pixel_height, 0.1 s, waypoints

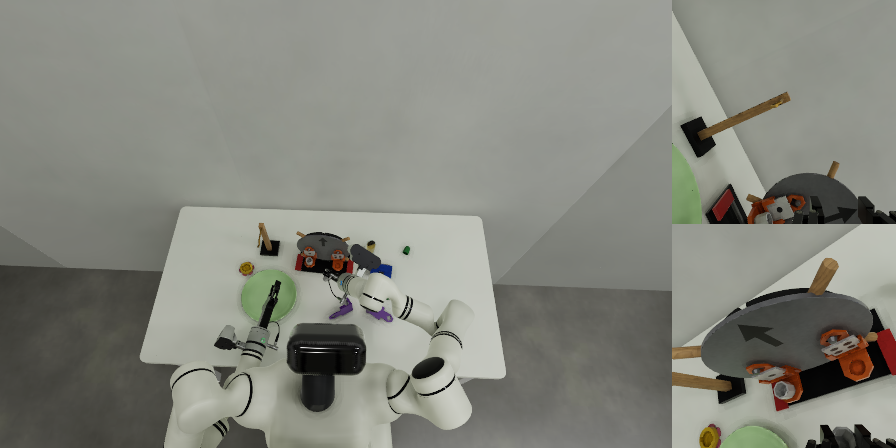R -28 1170 463, -35 80 48, 80 52 -29, 21. L -193 1112 399, 20 14 97, 42 -91 4, 33. Camera 1330, -1 87 49, 100 1 0

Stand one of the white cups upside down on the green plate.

R327293161472508552479 L295313198455509446500
